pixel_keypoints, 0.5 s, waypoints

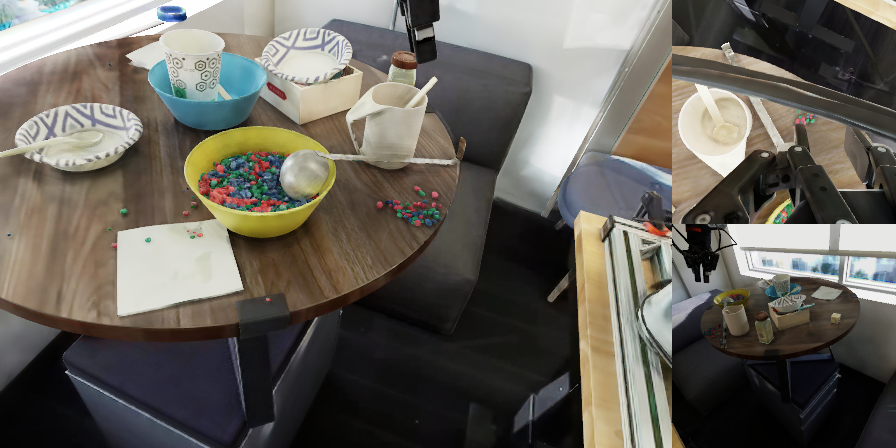R 92 -190 477, 29 75 60, 3 61 -79, 31. Camera 382, 10 -74 -67

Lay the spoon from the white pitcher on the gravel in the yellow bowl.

R533127717568229693583254710
